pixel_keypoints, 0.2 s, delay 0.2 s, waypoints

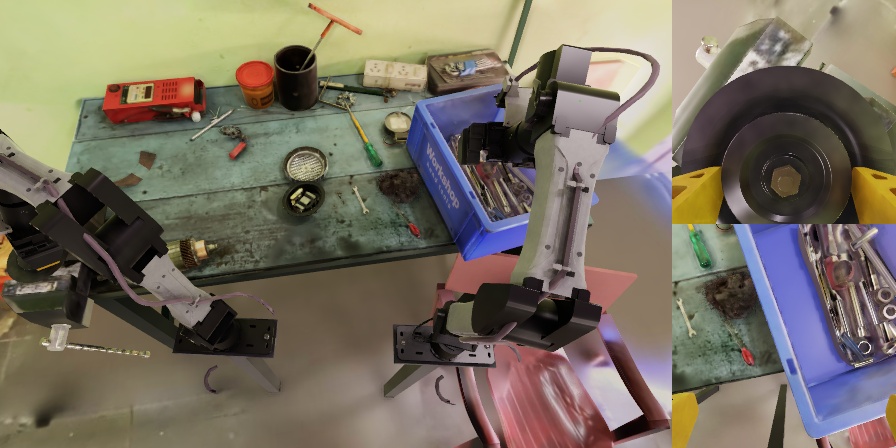R 284 -123 693, 0 2 100, 100 5 0, 94. L -553 48 720, -27 71 65, -71 -60 37, 64. Camera 846, 1 -49 -87

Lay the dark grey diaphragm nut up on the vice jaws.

R692373500 L186474500193535485204557508
